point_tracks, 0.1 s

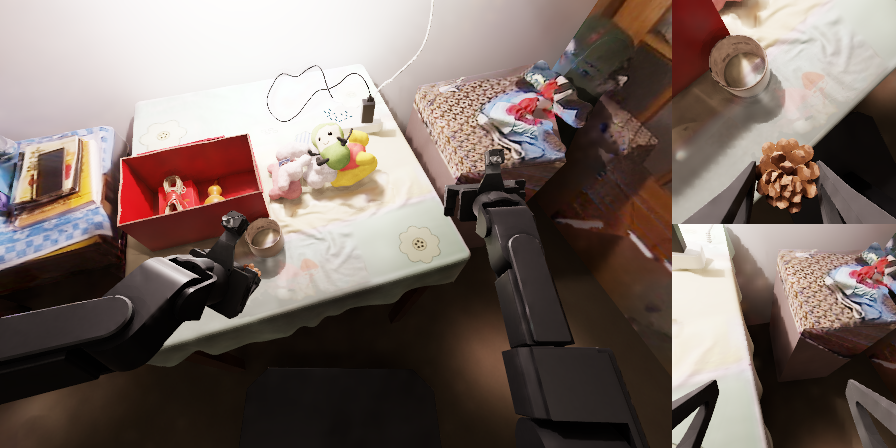R 295 -77 640, 10 -46 88, 99 -6 -14, 99. L -156 91 507, 22 9 97, 90 37 -24, 44. Base. Camera 621, 1 -50 -86
0: (494.7, 211.9, 0.534)
1: (444.9, 190.2, 0.648)
2: (503.6, 186.0, 0.631)
10: (196.5, 285.3, 0.391)
11: (260.0, 285.3, 0.500)
12: (228.7, 269.7, 0.515)
base: (0.000, 0.000, 0.000)

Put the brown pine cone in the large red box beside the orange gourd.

0: (494.8, 211.9, 0.534)
1: (445.0, 190.3, 0.648)
2: (503.7, 186.1, 0.631)
10: (187.7, 249.6, 0.384)
11: (254.4, 256.7, 0.492)
12: (227.4, 242.3, 0.507)
